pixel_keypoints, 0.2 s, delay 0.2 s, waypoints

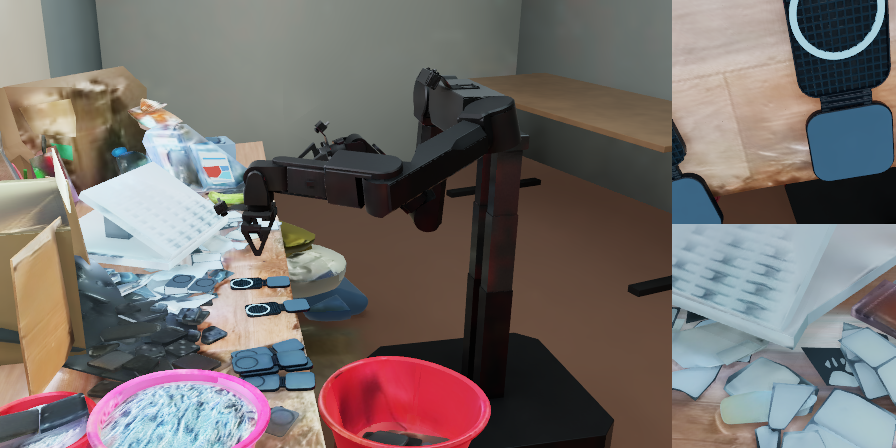R -99 -169 2215, -93 35 -7, -20 -34 92, 99. L -180 47 1816, 0 94 34, 6 -34 94, 88. Base. Camera 793, 0 -94 -34

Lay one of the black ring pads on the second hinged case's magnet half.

R504392500470423500463405500 L423458501428518499422541502 B520498496
